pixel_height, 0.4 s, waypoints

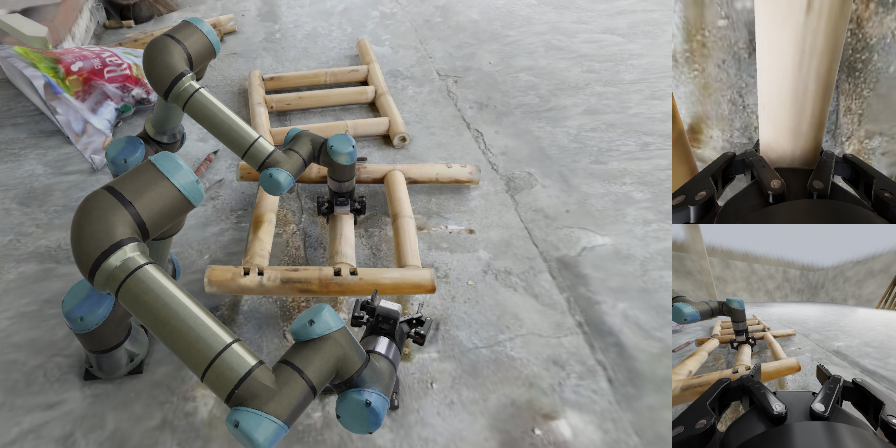R 125 822 601, 30 34 89, 95 0 -32, 88. L 16 1052 1063, 0 99 13, -100 0 -1, 76. Camera 1119, 0 71 71, 100 0 0

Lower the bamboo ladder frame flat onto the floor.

R398301296500500500501 L342223058505500500459
